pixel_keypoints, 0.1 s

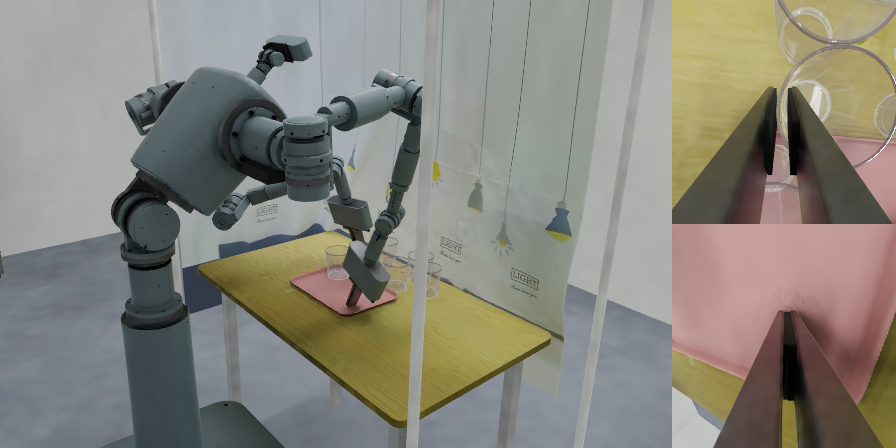R 47 226 1856, -26 72 64, 53 66 -53, 0. L 79 76 2081, 26 84 47, 68 18 -71, 7. Camera 865, 0 -94 -34

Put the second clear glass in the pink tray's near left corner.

L515488500526536502522533498
